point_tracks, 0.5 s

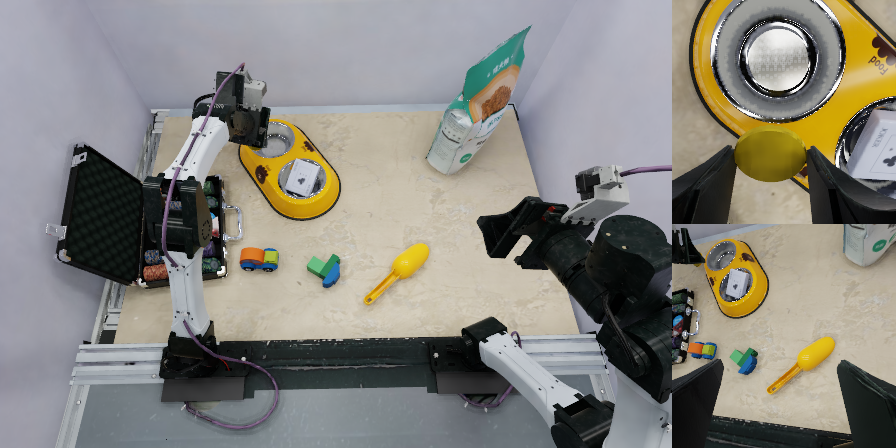R 263 -1 620, -24 -64 73, 93 6 36, 85. L -215 -224 1079, 18 -16 97, 96 23 -14, 49. Camera 979, -1 -46 -89
0: (557.8, 281.7, 0.533)
1: (480.2, 220.9, 0.601)
2: (534.0, 225.4, 0.639)
10: (236.4, 137.9, 0.963)
11: (267.4, 142.6, 1.075)
12: (243.3, 137.4, 1.084)

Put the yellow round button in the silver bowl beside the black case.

0: (557.8, 281.6, 0.532)
1: (480.2, 220.8, 0.601)
2: (534.0, 225.2, 0.639)
10: (256.5, 140.1, 1.052)
11: (273.8, 138.1, 1.166)
12: (265.3, 137.0, 1.168)
